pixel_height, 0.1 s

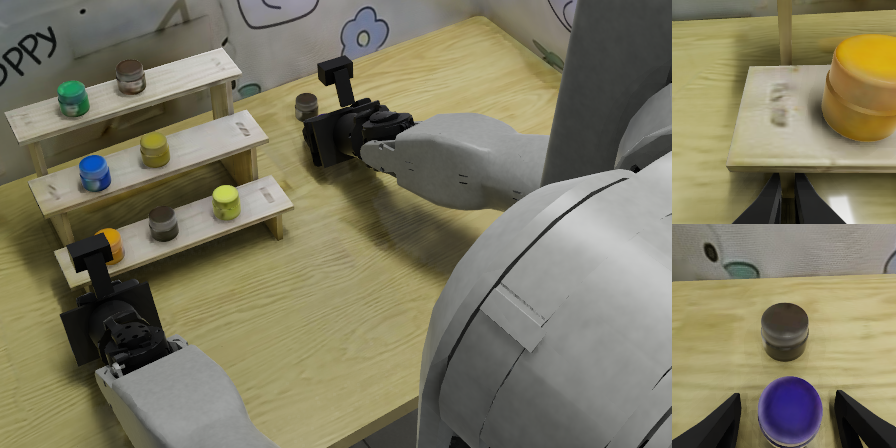R -15 891 1092, -41 50 76, 88 0 47, 58. L -289 887 765, -44 42 79, 88 0 48, 8. Base. Camera 909, 0 71 71, 100 0 0

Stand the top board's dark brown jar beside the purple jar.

R324122035500499499501 L095298022500500500492 B500500500
